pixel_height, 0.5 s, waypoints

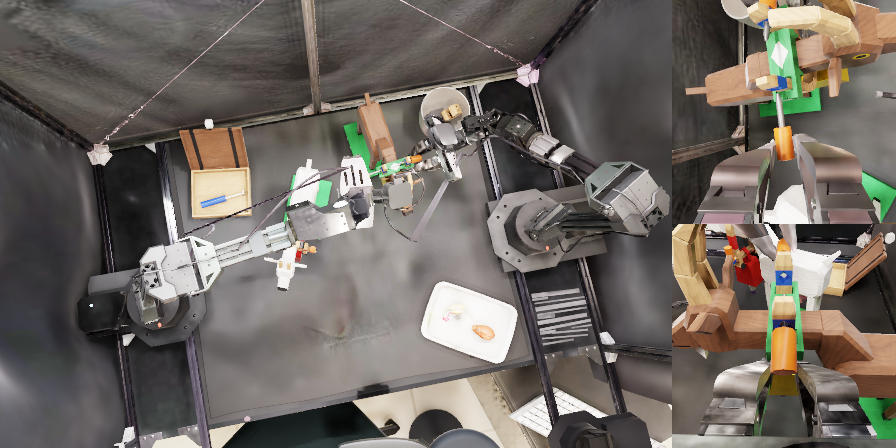R 170 1153 314, -82 49 -30, -33 2 94, 14. L 64 1100 275, 16 84 52, 16 50 -85, 12. Camera 1346, 1 99 15, 100 -1 0

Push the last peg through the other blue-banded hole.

R406167193500500500490 L363177247500500500488
